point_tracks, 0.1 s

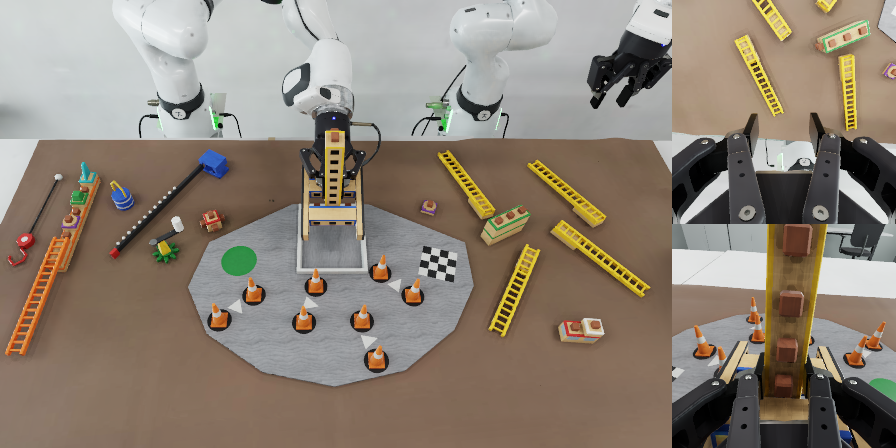R -6 -64 961, 1 96 -29, -100 -2 -9, 33. L 512 -231 900, -3 59 81, -99 6 -8, 50. Camera 890, 3 -59 -81
0: (332.4, 138.1, 0.996)
1: (345.9, 192.6, 0.963)
2: (319.7, 191.9, 0.959)
10: (644.0, 44.2, 0.803)
11: (591.0, 101.8, 0.897)
12: (626.3, 100.3, 0.903)

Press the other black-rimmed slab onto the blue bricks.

0: (334.2, 139.1, 0.997)
1: (339.8, 192.9, 0.961)
2: (329.9, 192.7, 0.959)
10: (644.1, 44.4, 0.803)
11: (591.1, 101.9, 0.897)
12: (626.2, 100.5, 0.903)
